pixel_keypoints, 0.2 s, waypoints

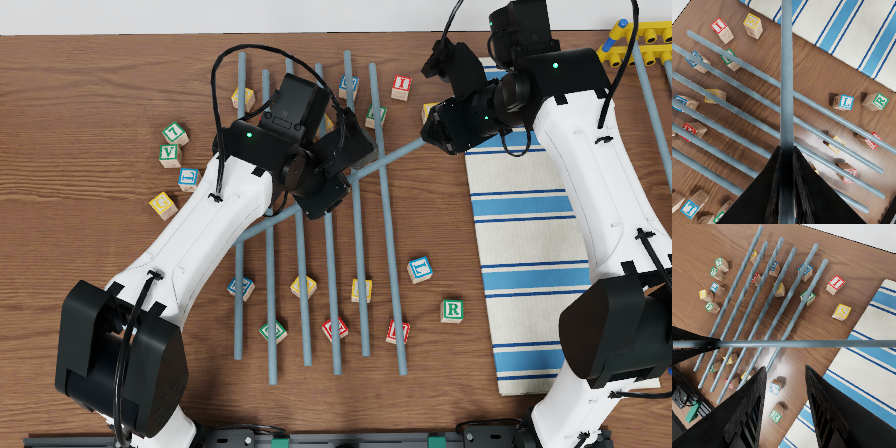R 142 -132 799, -44 6 89, 79 -44 42, 40. L -3 -54 830, 39 10 92, 55 77 -31, 12. Camera 925, 0 -35 -94

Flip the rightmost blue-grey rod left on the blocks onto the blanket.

R672352489596397491624356490 L445409511495444503491427499
